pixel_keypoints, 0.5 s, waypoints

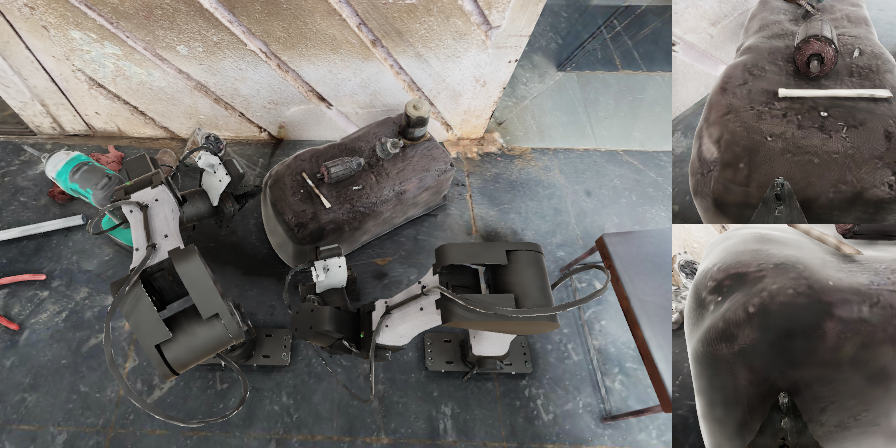R -33 56 799, -24 -76 60, 97 -20 14, 0. L -149 -62 775, 79 -27 55, 53 75 -39, 0. Camera 842, -1 -47 -88

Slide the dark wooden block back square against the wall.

R489602504468523498478521500 L345432371411412413403400409
